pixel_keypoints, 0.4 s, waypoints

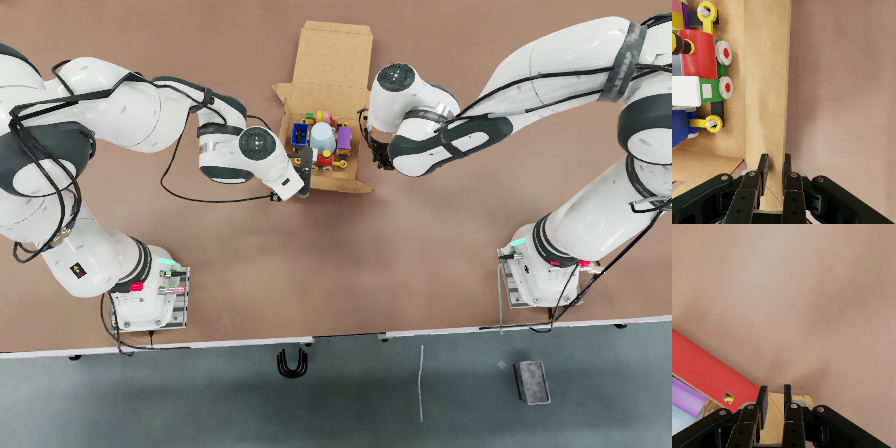R 114 -166 1124, 1 31 95, 50 82 -27, 19. L -148 -114 1176, 2 12 99, -11 99 -12, 18. Camera 1139, -1 -31 -95

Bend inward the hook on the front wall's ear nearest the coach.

R547373500538396501548418499 L442390501446434490448420496
